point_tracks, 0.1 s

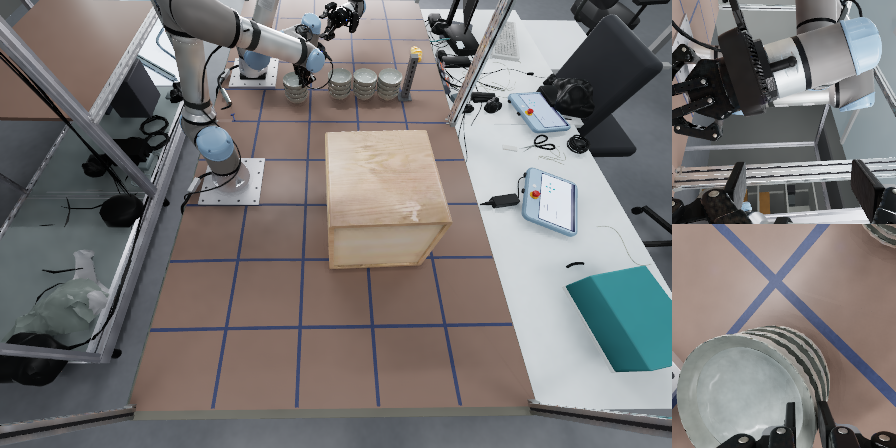R -161 -672 1365, -23 29 93, 69 73 -6, 19. L -68 -882 1278, -59 66 -47, 7 -54 -84, 75. Camera 997, 2 -48 -88
0: (305.5, 63.3, 1.254)
1: (299.6, 81.0, 1.367)
2: (305.1, 86.6, 1.364)
10: (336.5, 18.9, 1.335)
11: (321.1, 15.1, 1.239)
12: (320.6, 38.8, 1.318)

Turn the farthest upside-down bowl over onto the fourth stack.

0: (305.6, 63.0, 1.251)
1: (298.8, 79.8, 1.364)
2: (306.1, 87.3, 1.361)
10: (336.6, 18.9, 1.335)
11: (321.1, 15.0, 1.238)
12: (320.5, 38.8, 1.318)
